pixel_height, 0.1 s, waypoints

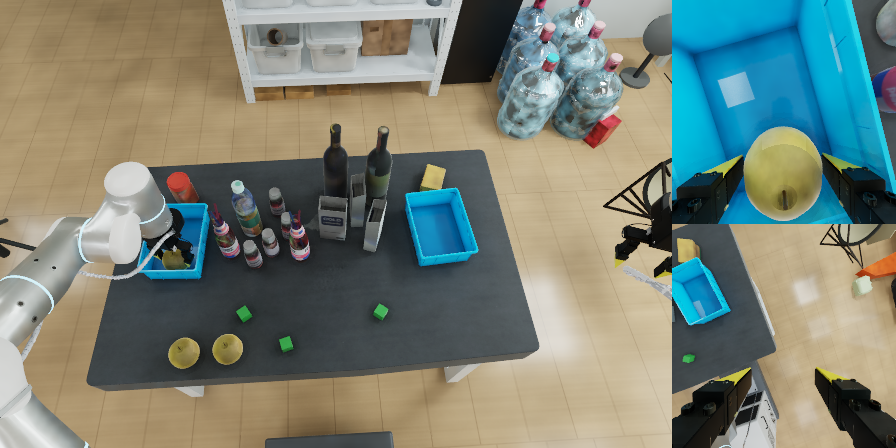R 602 798 361, 0 100 0, 95 0 -30, 69. L -471 1156 547, 0 100 0, 97 0 -26, 81. Camera 1204, 0 87 50, 100 0 0

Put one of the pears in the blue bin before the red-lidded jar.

R637266406500500500501 L173256071499501500499
